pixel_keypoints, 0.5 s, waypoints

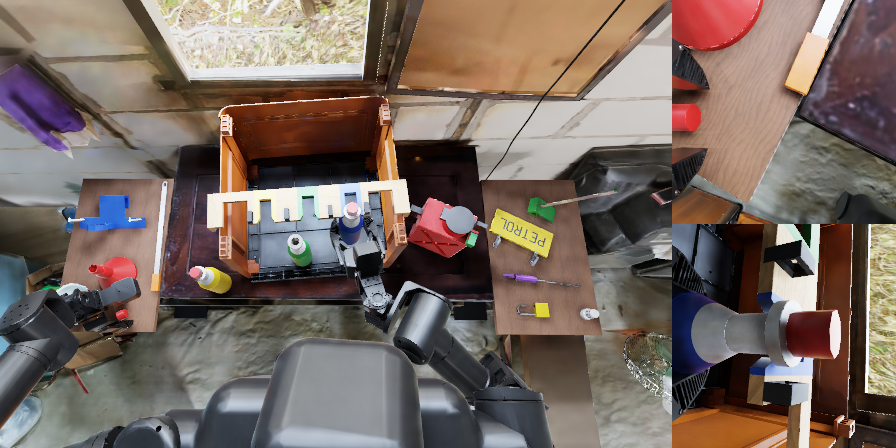R 30 -10 873, -24 -76 60, 97 -25 7, 55. L -570 240 997, 0 28 96, 42 87 -25, 50. Camera 1049, -1 -28 -96

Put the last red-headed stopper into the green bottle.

R526534514505476515519471511 L264630505292639511290628498
